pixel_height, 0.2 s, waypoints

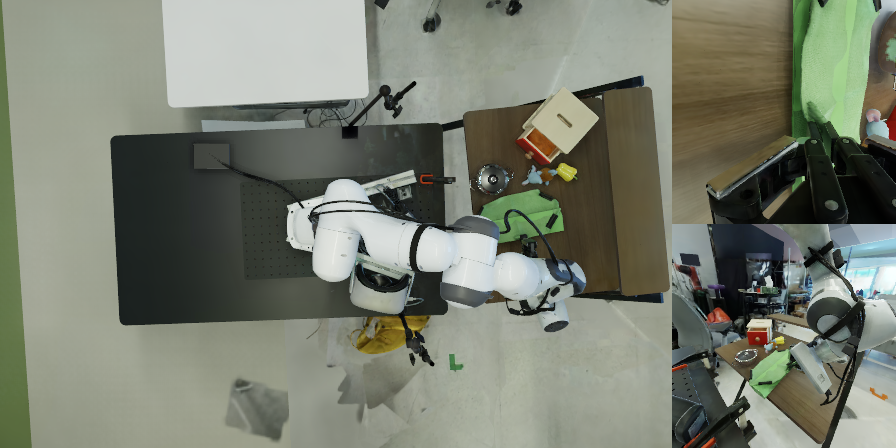R 599 1958 -98, -5 73 68, -14 -68 72, 9. Camera 1994, 0 100 -2, 100 0 0

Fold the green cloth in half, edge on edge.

R523238073470501497491
